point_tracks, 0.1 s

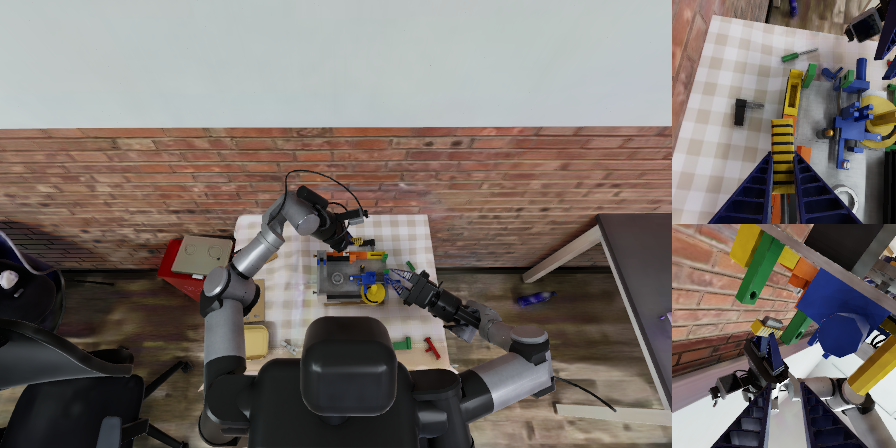R 172 159 1090, -84 -51 18, -49 86 16, 26. L 53 54 1101, 59 29 75, 18 86 -48, 18. Camera 1296, 0 -45 -89
0: (422.8, 294.2, 1.069)
1: (393.4, 267.6, 1.086)
2: (386.0, 279.5, 1.094)
10: (329.8, 230.4, 1.010)
11: (353.5, 245.9, 1.092)
12: (351.1, 235.5, 1.110)

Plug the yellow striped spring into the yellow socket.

0: (422.8, 294.3, 1.069)
1: (393.4, 267.5, 1.086)
2: (385.9, 279.7, 1.094)
10: (336.5, 233.4, 1.030)
11: (360.0, 246.6, 1.111)
12: (358.9, 240.2, 1.122)
